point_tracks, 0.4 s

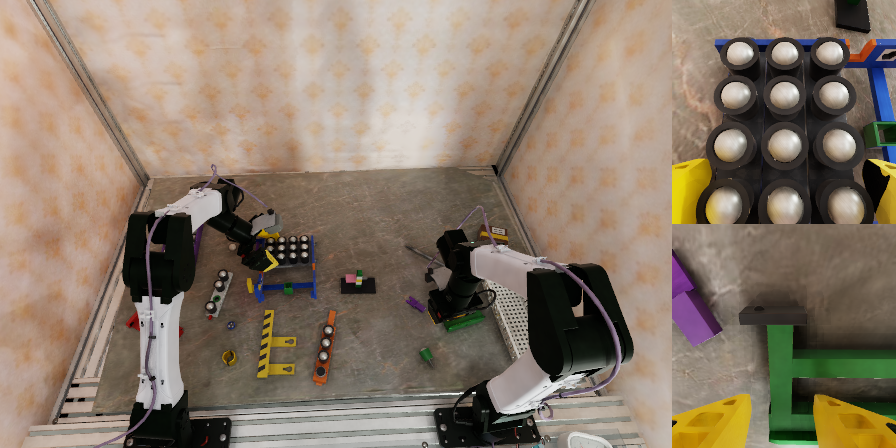R 266 220 862, 0 66 75, 95 -23 20, 36. L -163 68 944, 70 49 51, 8 66 -75, 92. Camera 833, 2 -62 -78
0: (459.9, 289.4, 0.771)
1: (436.4, 318.8, 0.856)
2: (457.0, 312.3, 0.867)
10: (235.6, 227.6, 0.882)
11: (273.2, 265.8, 0.902)
12: (275.1, 235.2, 0.986)

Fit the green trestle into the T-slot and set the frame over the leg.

0: (458.6, 292.2, 0.780)
1: (435.1, 320.7, 0.865)
2: (455.7, 314.2, 0.877)
10: (237.3, 228.3, 0.884)
11: (274.7, 266.4, 0.904)
12: (276.5, 235.7, 0.988)
